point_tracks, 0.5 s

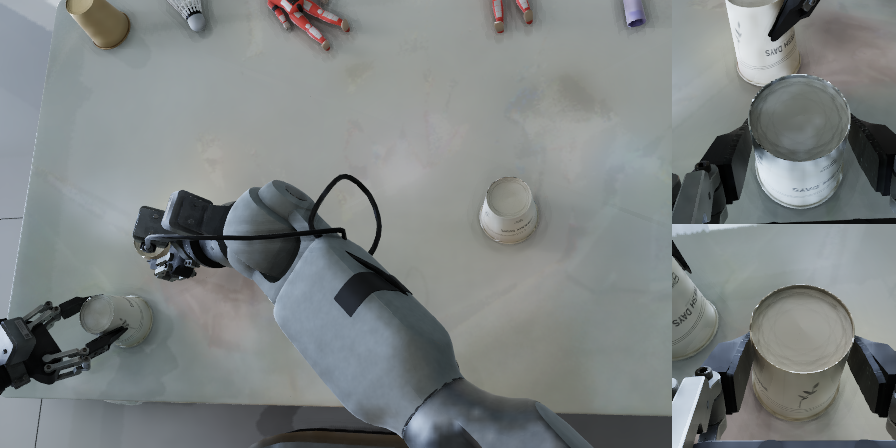R -245 25 907, -58 5 82, 21 -95 21, 57. L -311 125 899, 72 -37 59, 65 67 -36, 57. Camera 851, -25 -26 -93
0: (193.6, 239.9, 0.809)
1: (151.4, 269.2, 0.899)
2: (166.3, 215.9, 0.915)
10: (21.7, 358.2, 0.829)
11: (123.9, 335.3, 0.886)
12: (94.6, 295.0, 0.913)

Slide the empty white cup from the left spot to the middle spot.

0: (269.2, 240.6, 0.784)
1: (217.7, 258.5, 0.878)
2: (238.9, 207.8, 0.890)
10: (39.8, 331.5, 0.832)
11: (140.0, 309.8, 0.890)
12: (111.1, 271.5, 0.917)
